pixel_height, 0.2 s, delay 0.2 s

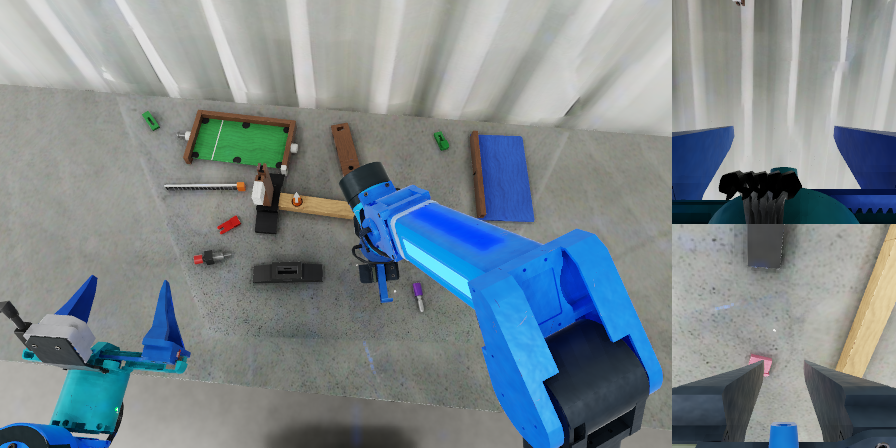R 56 696 233, -6 99 15, -10 -16 98, 35. L -234 474 117, 8 9 99, -100 5 8, 84. Camera 750, 0 92 38, 100 0 0

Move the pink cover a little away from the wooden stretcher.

R380266043482535496501 L128289276
